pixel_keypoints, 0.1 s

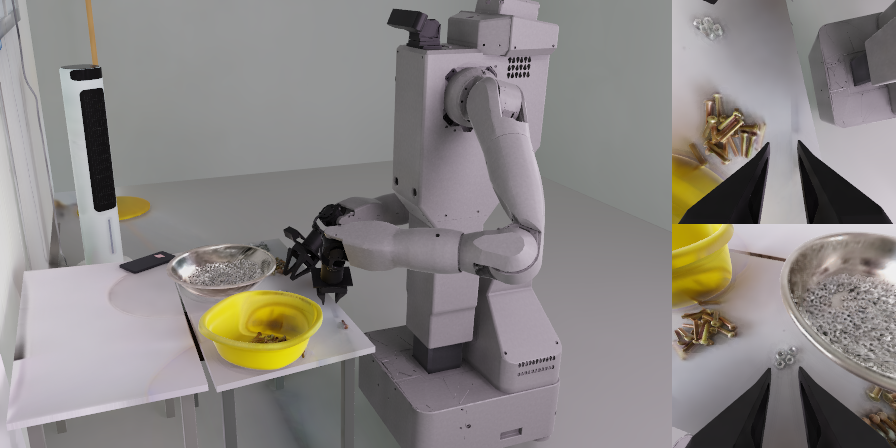R -133 145 1994, -60 77 -20, -60 -28 75, 32. L -17 201 1830, -6 74 67, 99 -4 14, 32. Camera 876, 0 -94 -34

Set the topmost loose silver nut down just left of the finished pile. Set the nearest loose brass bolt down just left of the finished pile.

R479526500461580498449569502 L503568486508612488492614488
